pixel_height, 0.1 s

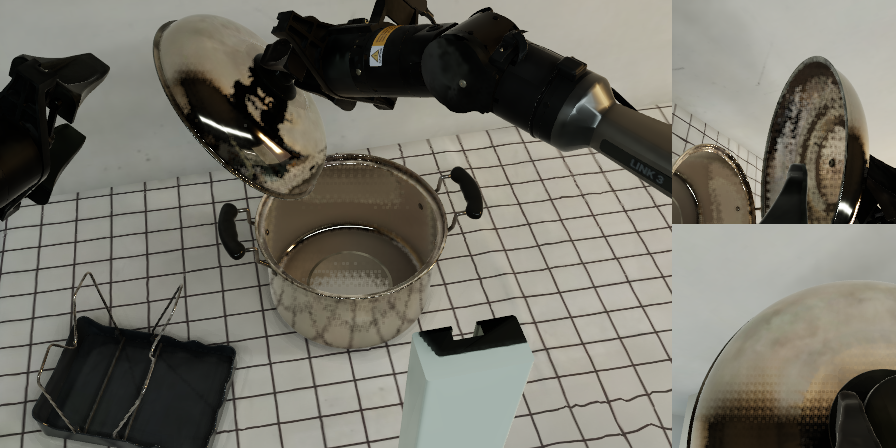R -43 458 595, -67 47 57, 66 73 18, 36. L -205 402 473, 37 23 90, 45 -89 4, 69. Camera 813, 0 76 65, 100 0 0

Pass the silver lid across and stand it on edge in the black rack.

R272070363473510524464 L076081421500497486498
